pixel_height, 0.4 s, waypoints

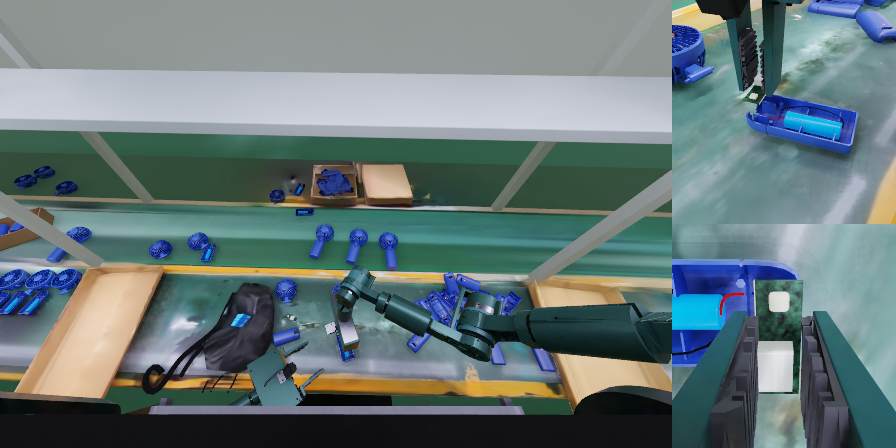R 21 840 219, -1 100 1, -27 -1 96, 14. L -74 779 129, 79 26 56, 58 0 -82, 80. Base. Camera 893, 0 77 64, 100 0 0

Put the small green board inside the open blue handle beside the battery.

R343335036500500500496 L312358114500500500500 B500500500
